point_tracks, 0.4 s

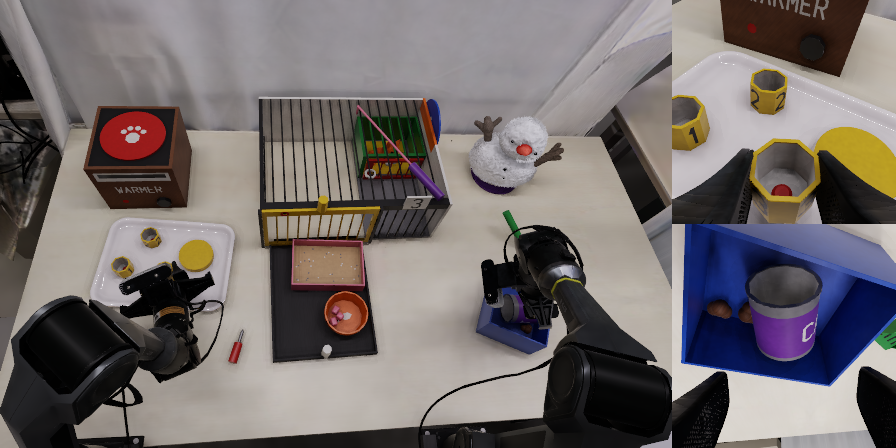R 379 133 825, 34 43 83, 2 -89 45, 74. L -331 93 833, -39 -49 78, 91 -35 22, 33. Camera 867, 10 -48 -87
0: (536.0, 272.2, 0.725)
1: (538.1, 317.3, 0.804)
2: (528.7, 270.3, 0.847)
10: (170.3, 312.7, 0.739)
11: (178.7, 267.0, 0.839)
12: (151.2, 277.4, 0.827)

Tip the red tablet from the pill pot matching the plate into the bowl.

0: (536.0, 272.1, 0.725)
1: (538.1, 317.3, 0.804)
2: (528.7, 270.2, 0.847)
10: (201.8, 309.0, 0.736)
11: (217.1, 265.9, 0.841)
12: (194.3, 275.6, 0.840)
